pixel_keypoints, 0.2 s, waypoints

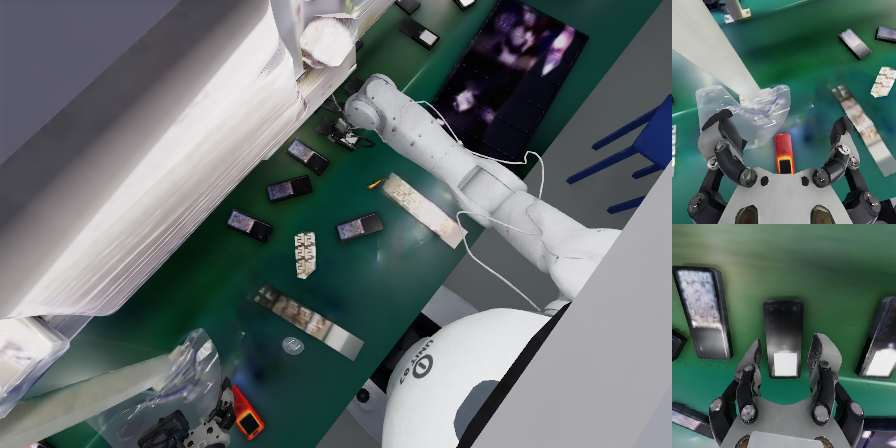R 4 -271 1000, -33 -2 94, 53 -83 16, 65. L -276 346 699, -47 -52 71, 82 -55 14, 120. Camera 952, 0 -20 -98

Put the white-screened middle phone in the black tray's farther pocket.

R517346511496373512507351507 L395848539402746537364787549
